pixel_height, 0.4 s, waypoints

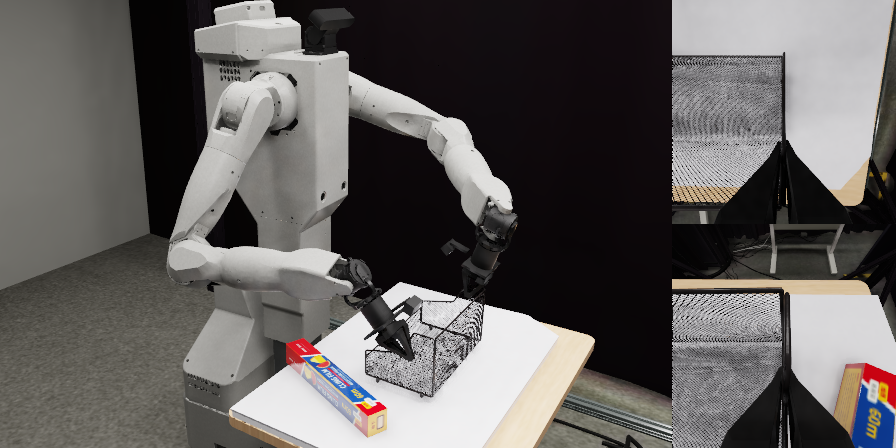R 159 768 1264, 59 72 -36, -53 2 -85, 6. L 333 731 1501, -26 95 16, 54 1 84, 5. Base. Camera 871, 0 34 94, 100 0 0

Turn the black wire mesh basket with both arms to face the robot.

R405358097500503501494 L470295135501503500495 B500500500
